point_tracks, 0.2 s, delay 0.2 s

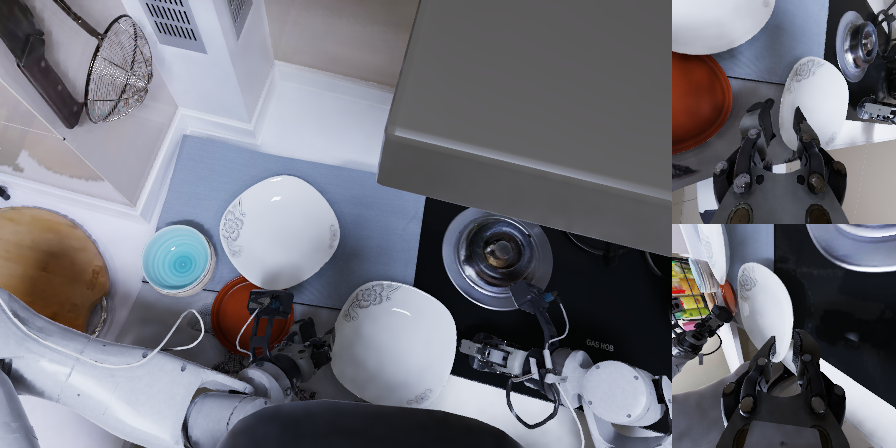R 222 205 866, -65 -8 76, 71 28 64, 23. L -22 183 865, 46 -30 84, 86 -8 -50, 24. Camera 957, 0 -32 -95
0: (537.1, 368.3, 0.775)
1: (462.0, 345.6, 0.852)
2: (476.2, 348.8, 0.879)
10: (283.5, 373.0, 0.765)
11: (334.1, 334.7, 0.854)
12: (311.7, 334.0, 0.876)

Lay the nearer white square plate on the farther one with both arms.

0: (534.1, 369.2, 0.781)
1: (459.7, 345.9, 0.857)
2: (473.9, 349.3, 0.885)
10: (286.2, 374.1, 0.773)
11: (336.1, 336.1, 0.862)
12: (313.7, 335.4, 0.884)
